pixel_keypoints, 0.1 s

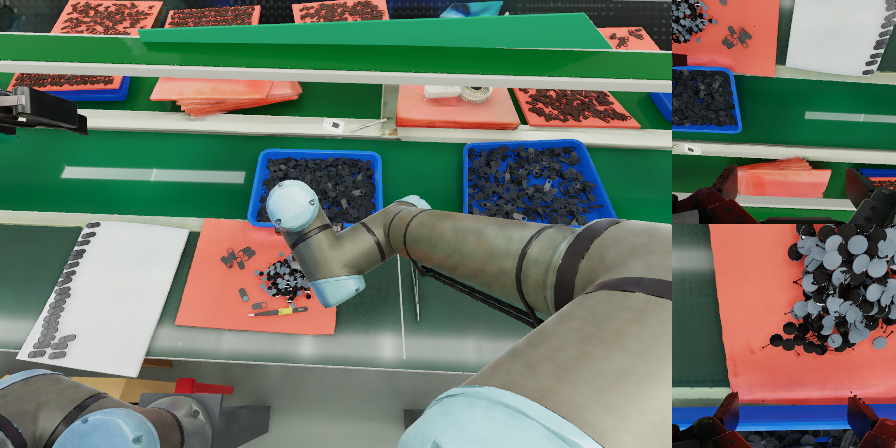R -54 23 792, 2 16 99, -100 -4 3, 87. L -368 -125 430, 1 -5 100, -100 1 1, 87. Camera 755, -1 -46 -89

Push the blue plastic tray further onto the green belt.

R473510533502521528455518528
